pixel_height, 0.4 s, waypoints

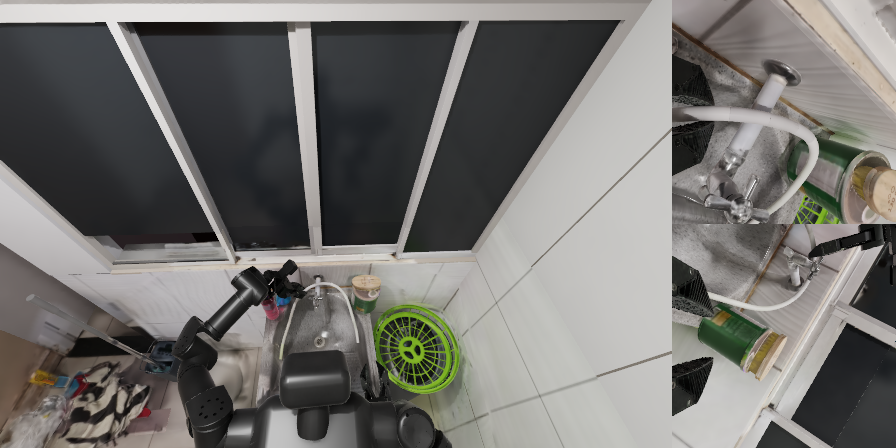R 143 1127 277, -10 11 99, 86 -49 14, 39. L -139 1179 598, 57 79 24, 50 -11 -86, 13. Camera 1318, 1 76 65, 100 -1 0

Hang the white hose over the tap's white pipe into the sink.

R372364191500500500501 L305294124500500501487
